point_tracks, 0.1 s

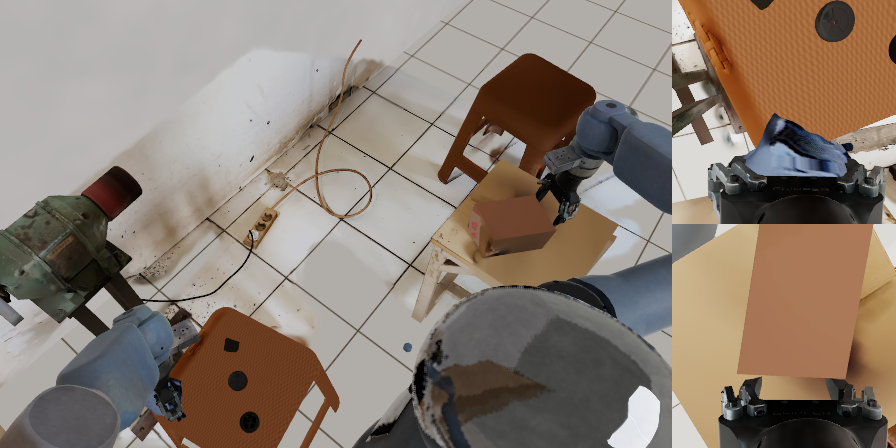R 505 -24 1205, -2 54 84, -33 -80 51, 69. L -356 367 1036, -14 62 77, 61 67 -43, 88. Camera 1594, 0 -54 -84
0: (565.8, 183.7, 1.105)
1: (555.7, 229.0, 1.183)
2: (535.6, 199.7, 1.228)
10: (156.6, 378.5, 0.944)
11: (176.6, 422.8, 1.013)
12: (152.6, 380.0, 1.060)

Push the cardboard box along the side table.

0: (551.7, 180.5, 1.110)
1: (544.7, 225.1, 1.189)
2: (520.4, 198.2, 1.231)
10: (161.2, 377.3, 0.960)
11: (180.2, 420.7, 1.029)
12: (156.7, 379.3, 1.075)
